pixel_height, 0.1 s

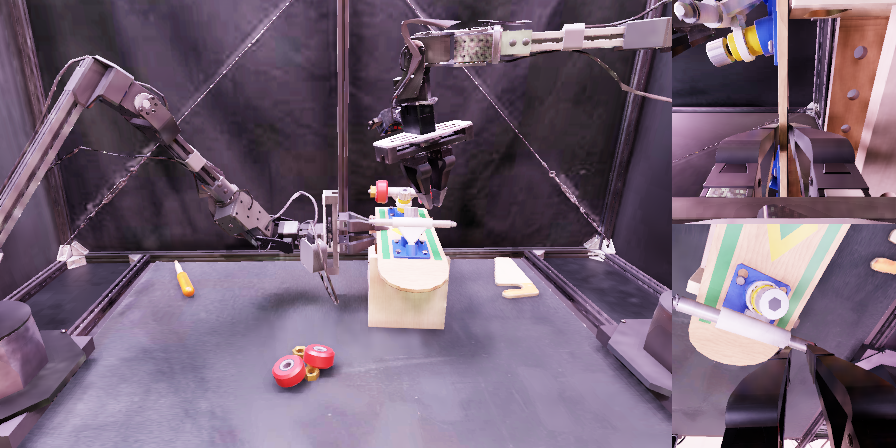R 147 192 641, 16 99 4, 89 -16 42, 9. L 84 277 727, 100 -1 -5, 1 100 0, 7. Camera 409, 0 34 94, 100 0 0

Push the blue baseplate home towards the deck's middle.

R430198225500438500499 L383234128500500501493
